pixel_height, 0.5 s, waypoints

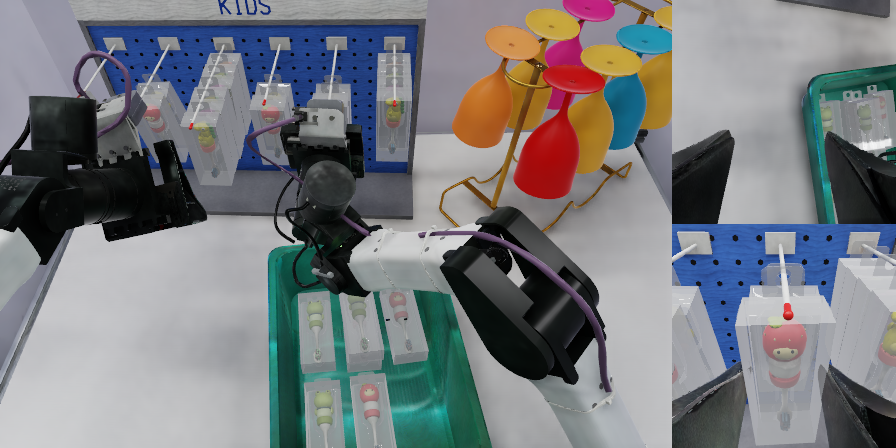R -29 511 618, 11 -24 97, 99 0 -11, 48. L -229 509 457, 26 65 71, 95 -32 -6, 69. Camera 751, -3 76 65, 100 4 0

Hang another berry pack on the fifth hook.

R332130238500500500490 L175215242500500500499
